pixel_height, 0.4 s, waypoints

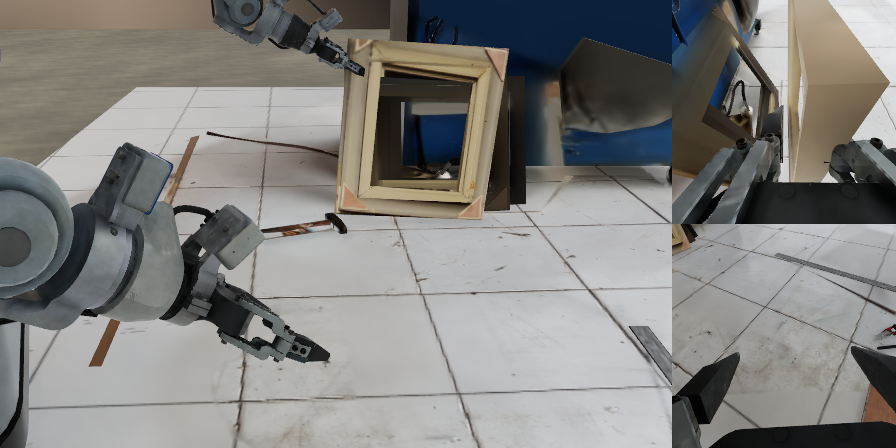R -37 357 608, 66 58 48, 59 0 -81, 101. L 65 274 1512, 87 49 7, 8 0 -100, 25. Camera 599, 0 37 93, 100 0 0

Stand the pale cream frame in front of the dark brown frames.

R298333242500500500501 L380078314500500500475
